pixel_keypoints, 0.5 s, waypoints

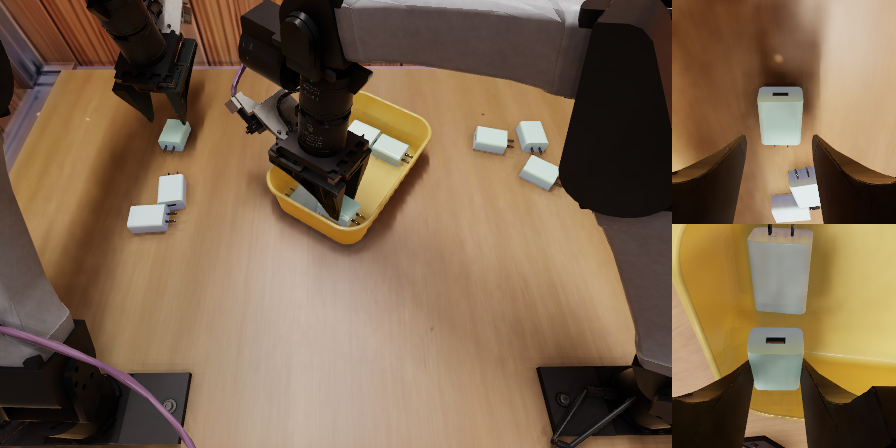R 3 -30 542, -11 58 81, 54 -65 53, 34. L -264 -174 627, 1 34 94, 99 9 -5, 50. Camera 504, 1 -51 -86

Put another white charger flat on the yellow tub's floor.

R510384551493493548508465534 L304276543359355535320351534
